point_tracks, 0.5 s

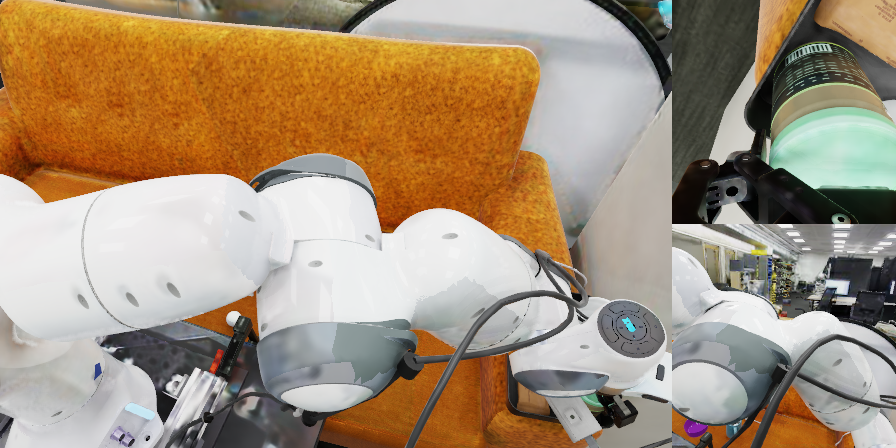R 448 284 823, 32 48 82, -32 -76 57, 88. Camera 1065, 0 -61 -79
0: (601.6, 370.4, 0.725)
1: (611.8, 416.3, 0.792)
2: (573.0, 357.7, 0.854)

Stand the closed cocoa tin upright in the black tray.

0: (604.8, 365.6, 0.699)
1: (615.6, 413.6, 0.766)
2: (575.1, 353.2, 0.828)
